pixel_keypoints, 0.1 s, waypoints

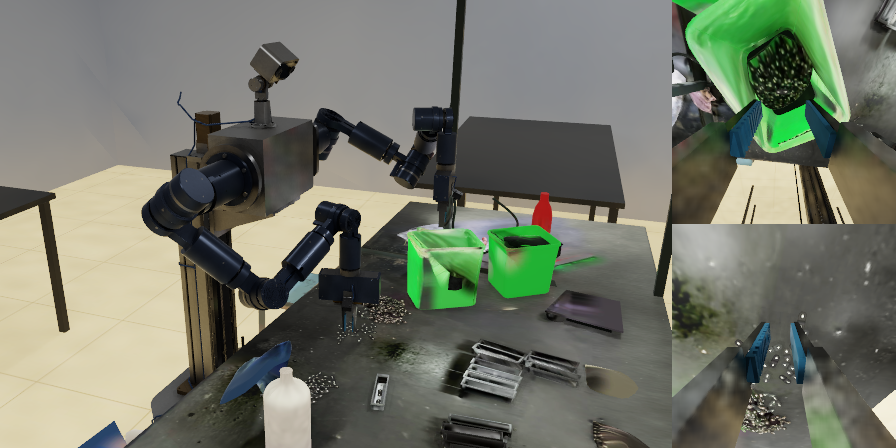R 36 278 1742, 0 94 34, -99 -6 15, 19. L 318 -11 1924, 1 94 34, -28 32 -90, 41. Base. Camera 911, 0 -94 -34

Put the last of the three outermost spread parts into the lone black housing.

R514592501518653502507651501 L608437499604498502607490498 B500500500
